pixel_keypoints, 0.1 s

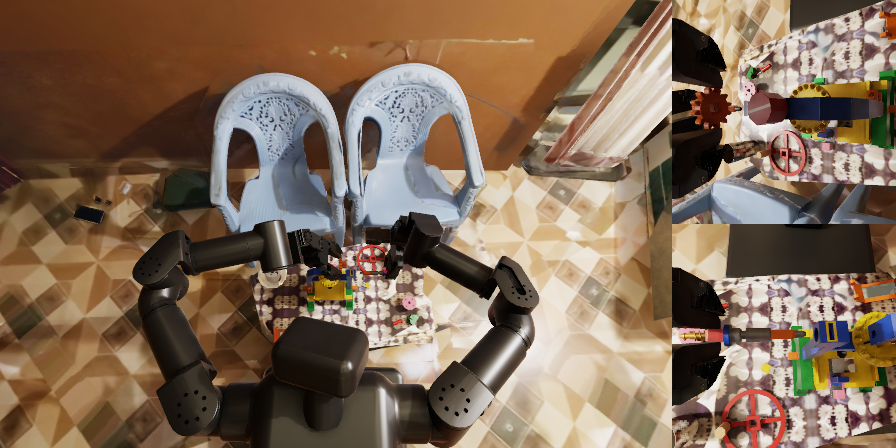R 177 162 1209, -19 63 76, 0 -77 64, 13. L 11 130 1130, 50 36 79, -1 -91 42, 41. Camera 1405, -1 -43 -90

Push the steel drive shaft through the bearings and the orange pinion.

R563541500552574504551567497 L483546511503558502504568517
